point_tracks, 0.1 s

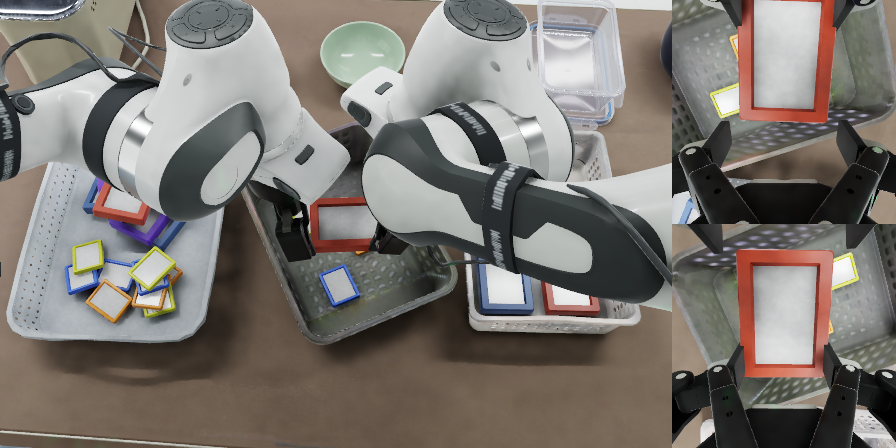R 49 -2 832, -22 48 85, -5 -87 48, 66. L -38 -2 823, 18 46 87, 8 87 -48, 87. Camera 858, -1 -48 -88
0: (404.7, 169.2, 0.730)
1: (378.1, 253.5, 0.811)
2: (372.4, 193.0, 0.853)
10: (280.6, 170.7, 0.719)
11: (307.5, 261.7, 0.797)
12: (302.4, 185.9, 0.848)

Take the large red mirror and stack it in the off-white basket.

0: (445.7, 179.8, 0.722)
1: (407.8, 252.1, 0.812)
2: (412.2, 201.7, 0.844)
10: (246.0, 167.7, 0.713)
11: (281.0, 256.3, 0.795)
12: (265.8, 181.0, 0.844)
